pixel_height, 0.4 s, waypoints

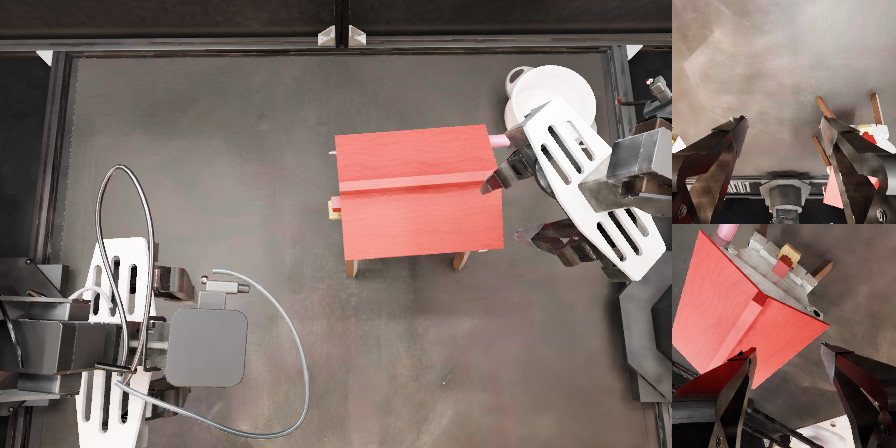R 161 462 111, -29 95 11, 61 27 -75, 49. L -141 464 -9, 30 95 0, 0 0 100, 58. Camera 705, -1 98 20, 100 1 0

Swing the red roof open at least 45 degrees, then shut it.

done
